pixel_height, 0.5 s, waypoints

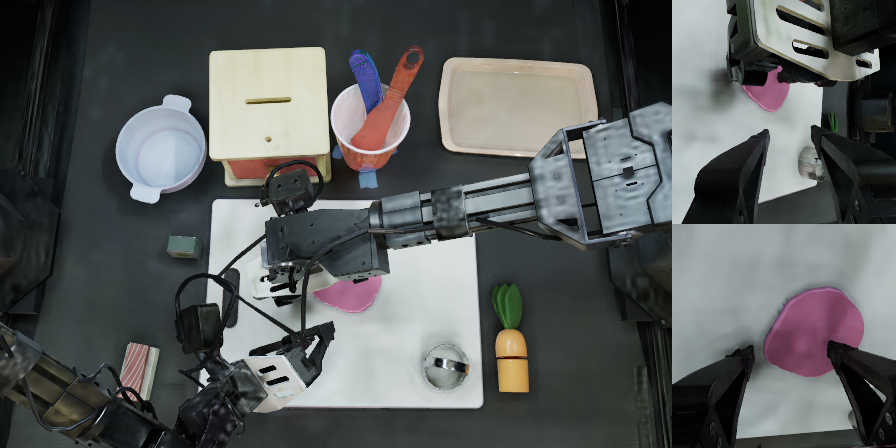R -14 804 145, 17 99 3, 95 -17 25, 60. L -24 745 72, 55 53 64, 61 -79 13, 35. Camera 826, 0 96 27, 100 0 0

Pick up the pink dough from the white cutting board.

R339276021500500501501 L317334081500500500499
